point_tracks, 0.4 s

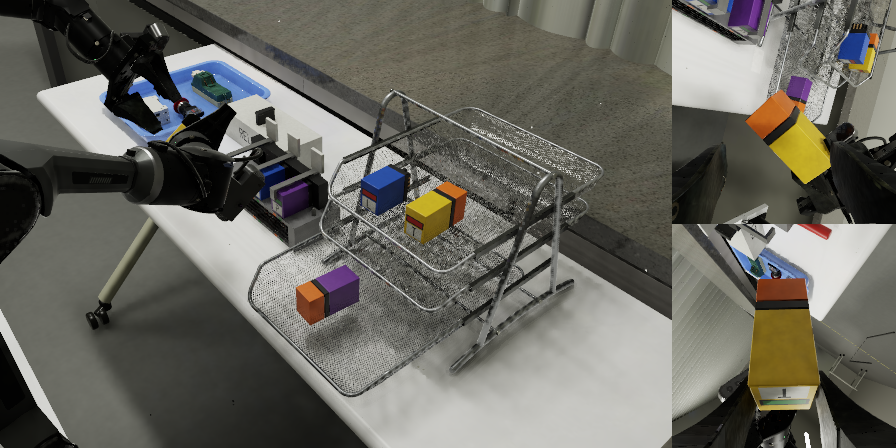R -209 -111 920, -30 -27 91, -67 74 0, 36. L -254 -168 974, 68 73 5, 55 -47 -69, 69. Camera 704, 1 -79 -61
0: (194.9, 159.7, 0.811)
1: (198.9, 128.9, 0.920)
2: (172.0, 158.9, 0.920)
10: (106.2, 49.2, 0.968)
11: (175.1, 91.2, 0.944)
12: (152.3, 127.0, 1.005)

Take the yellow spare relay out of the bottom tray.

0: (191.1, 158.6, 0.808)
1: (188.1, 130.7, 0.916)
2: (168.7, 152.6, 0.916)
10: (112.6, 59.8, 0.982)
11: (183.4, 95.7, 0.955)
12: (150.7, 139.0, 0.993)
